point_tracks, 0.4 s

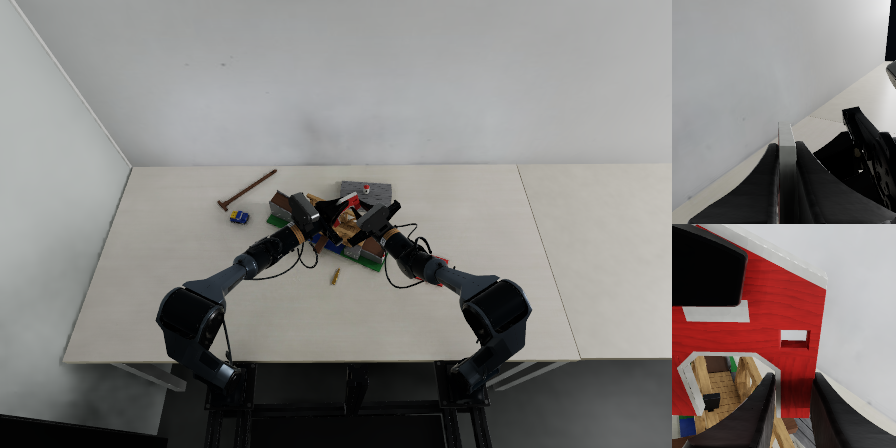R 60 -44 1013, -55 -60 58, 77 -63 8, 21. L 13 -51 946, 79 -54 31, 62 71 -35, 8. Camera 1070, -1 -53 -85
0: (386.4, 235.3, 0.944)
1: (352.5, 212.2, 1.012)
2: (364.2, 202.6, 1.015)
10: (302.2, 229.6, 0.909)
11: (344.7, 207.5, 0.942)
12: (337.8, 199.8, 0.951)

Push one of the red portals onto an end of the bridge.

0: (387.6, 236.1, 0.942)
1: (350.9, 215.1, 1.009)
2: (367.9, 201.2, 1.014)
10: (302.2, 229.6, 0.910)
11: (343.7, 206.5, 0.944)
12: (338.8, 201.0, 0.951)
